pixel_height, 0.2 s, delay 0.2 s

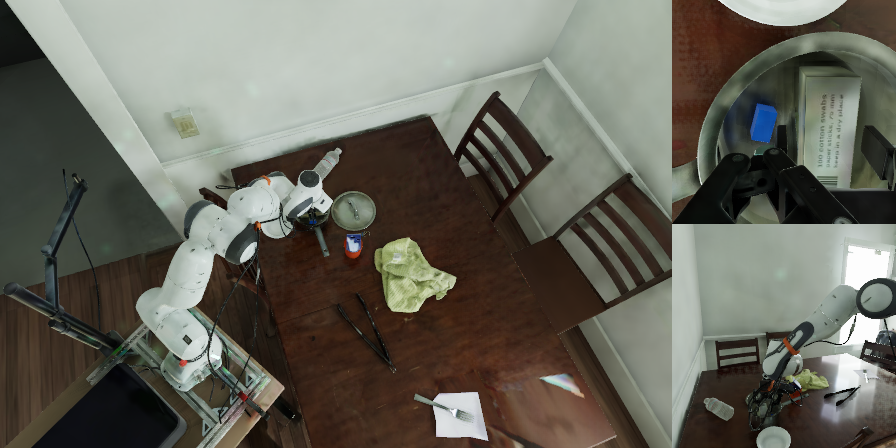R -113 1627 892, -6 98 18, -16 -19 97, 59. Camera 1692, 0 89 45, 100 0 0

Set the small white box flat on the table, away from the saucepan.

R312210045502499497501
